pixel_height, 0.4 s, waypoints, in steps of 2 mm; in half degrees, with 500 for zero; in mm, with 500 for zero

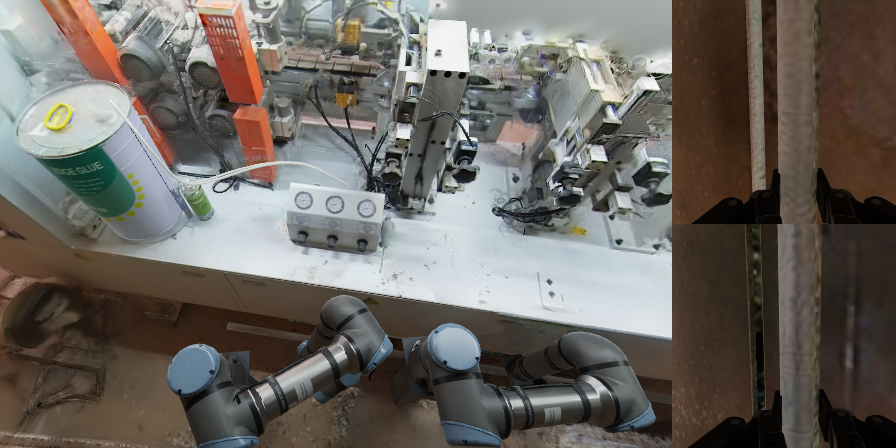R 781 1608 254, 8 86 50, -14 51 -85, 31. L 62 1609 373, 8 86 51, -14 51 -85, 30. Camera 1687, -1 85 53, 100 1 0

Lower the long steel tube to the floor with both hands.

R525377029500500500469 L353349028500500500470
